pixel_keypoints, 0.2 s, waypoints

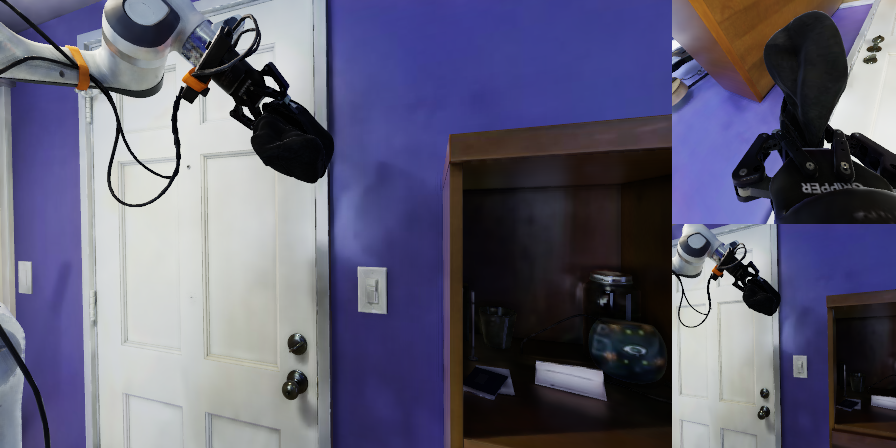R -112 -220 657, 71 61 36, -69 52 49, 61. Camera 293, -1 -100 -1

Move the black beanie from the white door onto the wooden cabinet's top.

R413278514465328523454349493
